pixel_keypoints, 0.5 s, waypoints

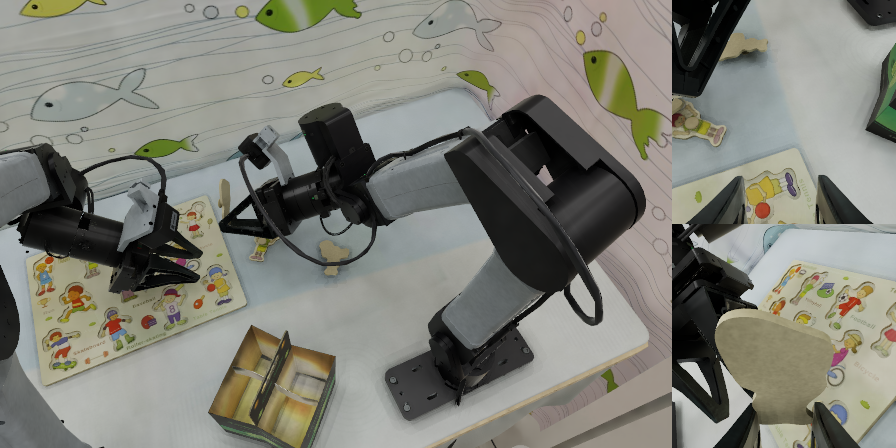R -140 -5 702, -93 29 23, 15 -29 95, 27. L -195 53 686, 83 29 48, 7 80 -59, 35. Camera 709, 0 -53 -85

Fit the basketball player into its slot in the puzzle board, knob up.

R454452470362501417359462390 L178457314305491333300427332
